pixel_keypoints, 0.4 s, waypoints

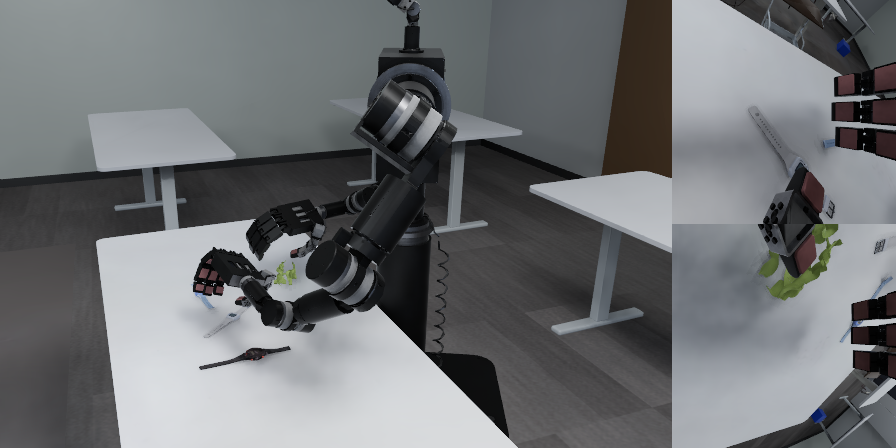R -182 95 2168, -17 89 -42, -98 -14 11, 89, tips -30 88 165, 7 182 205, 3 209 181, 4 227 151. L -312 217 1867, 19 28 94, 96 15 -24, 66, tips -24 -98 158, -15 -165 176, -25 -188 152, -24 -206 123. Base. Camera 930, 0 -94 -34

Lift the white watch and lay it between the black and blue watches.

R462462514468510514440504514t501500500 L378592446408608449382600449t500500500i500500500m500500500r500500500 B500500500
